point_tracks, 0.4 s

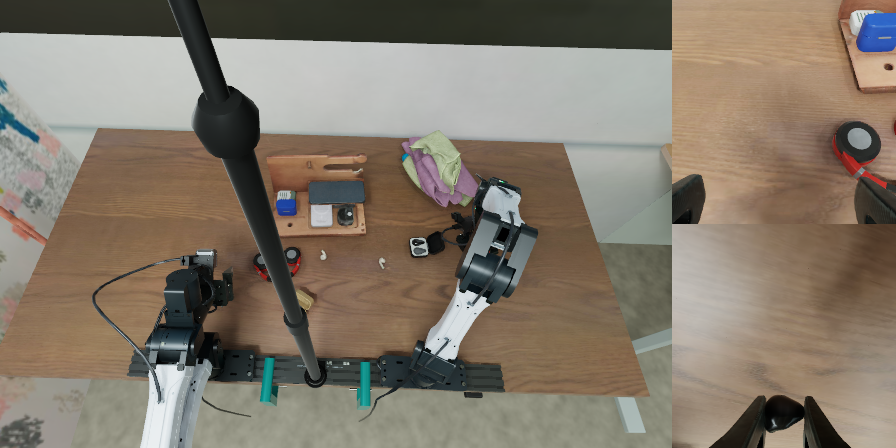R 370 100 1022, 10 69 71, 95 -27 13, 17. L -289 113 915, 1 -44 90, 100 3 0, 72. Camera 1001, 1 -49 -87
0: (483.1, 230.8, 0.937)
1: (469.0, 263.5, 1.020)
2: (481.6, 259.6, 1.025)
10: (197.5, 303.0, 0.808)
11: (233.5, 271.9, 0.916)
12: (195.0, 270.8, 0.915)

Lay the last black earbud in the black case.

0: (455.3, 225.4, 0.898)
1: (451.9, 254.6, 0.991)
2: (457.6, 244.5, 1.002)
10: (197.5, 303.1, 0.808)
11: (233.8, 272.0, 0.916)
12: (194.9, 270.9, 0.915)
